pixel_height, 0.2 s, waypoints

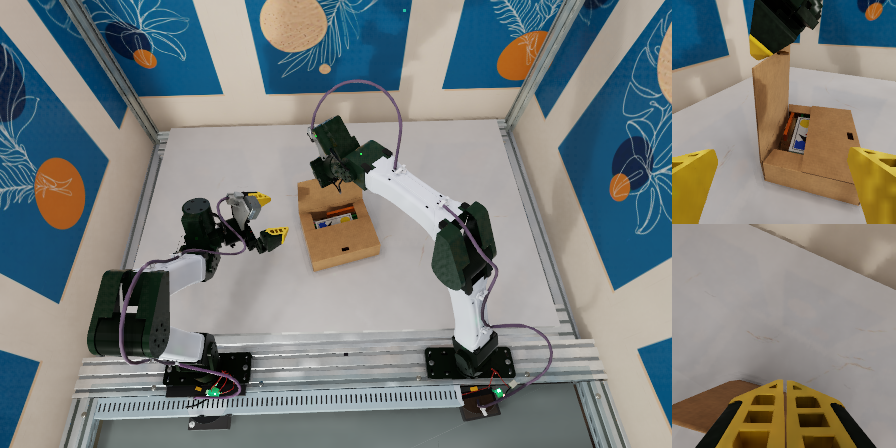R -41 755 604, -32 74 59, 87 -2 50, 0. L -165 797 490, 85 17 49, 50 0 -86, 92. Camera 956, -2 86 50, 100 2 0

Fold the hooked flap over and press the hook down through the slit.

R326165212498496501500 L274216159500499500501
